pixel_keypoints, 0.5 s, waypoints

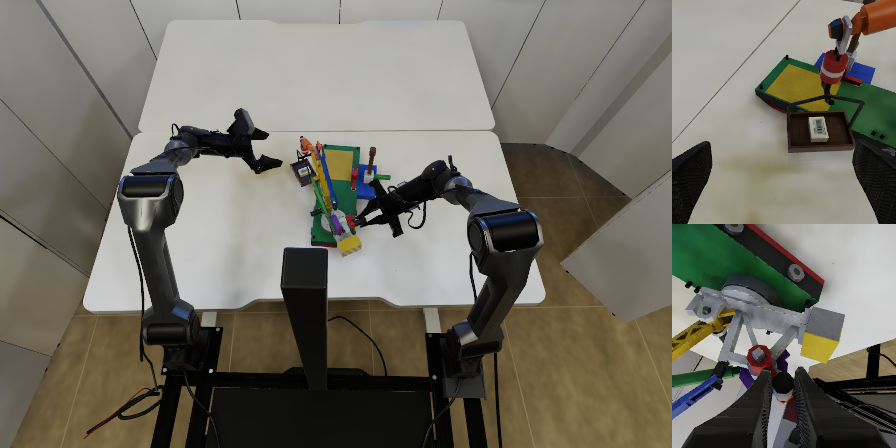R 71 -10 968, -70 40 59, 40 91 -13, 14. L -178 -204 1063, 77 -4 64, 41 79 -45, 99. Camera 968, 2 -50 -87

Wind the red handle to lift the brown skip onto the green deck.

R567463500526487500530501500 L394383500444414498428364502
